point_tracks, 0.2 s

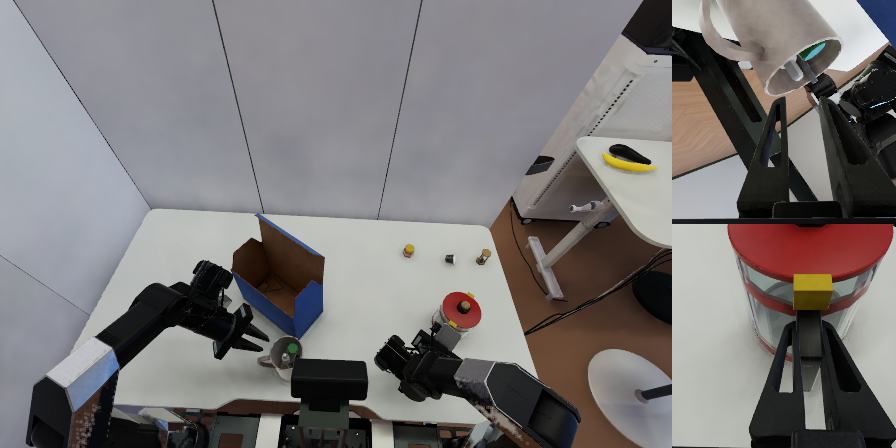R 274 271 783, 60 -35 72, 76 52 -38, 14. L -163 256 678, 67 53 51, 61 -79 2, 23. Camera 853, 3 -62 -78
0: (427.5, 365.7, 0.696)
1: (440.2, 328.6, 0.789)
2: (452.4, 337.5, 0.776)
10: (212.0, 322.0, 0.617)
11: (266.7, 334.8, 0.679)
12: (254.5, 350.5, 0.678)

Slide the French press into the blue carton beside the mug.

0: (427.6, 365.7, 0.696)
1: (442.7, 330.5, 0.786)
2: (449.9, 335.7, 0.779)
10: (214.1, 321.5, 0.612)
11: (267.5, 336.0, 0.676)
12: (254.2, 349.2, 0.680)
